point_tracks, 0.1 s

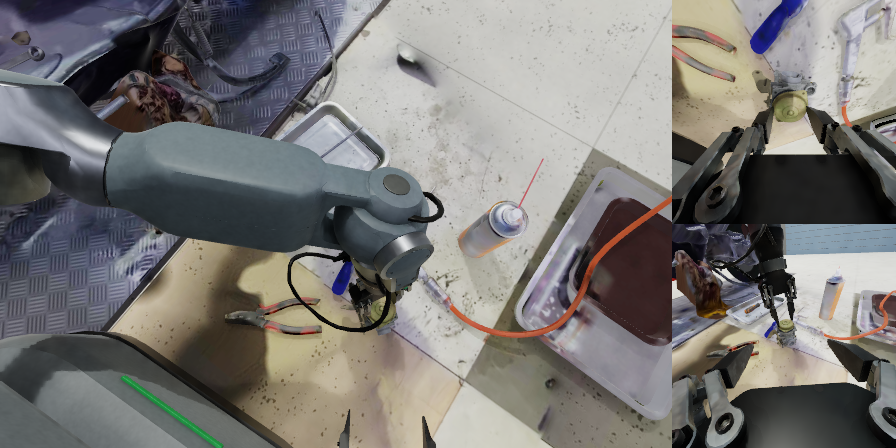R 70 263 518, 7 -74 67, 100 8 -1, 101. L 76 140 633, 10 50 86, 91 -40 13, 46. Camera 750, 1 -29 -96
0: (388.3, 523.4, 0.438)
1: (342.7, 409.2, 0.519)
2: (429.9, 417.1, 0.517)
10: (380.6, 279.8, 0.530)
11: (397.7, 298.1, 0.637)
12: (363.4, 314.8, 0.629)

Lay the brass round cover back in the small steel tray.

0: (388.4, 523.5, 0.438)
1: (342.7, 409.3, 0.519)
2: (429.9, 417.0, 0.517)
10: (379.8, 280.9, 0.535)
11: (385.1, 304.6, 0.639)
12: (374.7, 309.7, 0.637)
